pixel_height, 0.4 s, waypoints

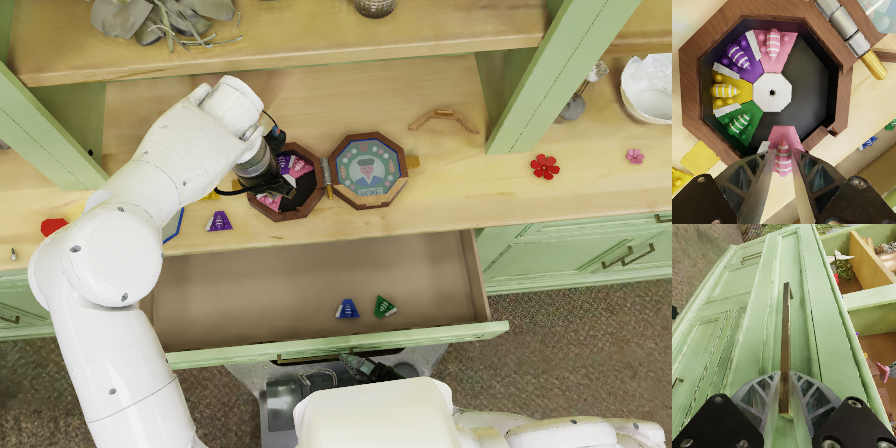R 22 1168 127, -81 19 55, -3 -96 29, 9. L -130 969 418, 11 99 2, 83 -8 -56, 13. Camera 1233, 0 94 34, 100 0 0

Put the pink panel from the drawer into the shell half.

R346357067500499501491 L269189261501503500487
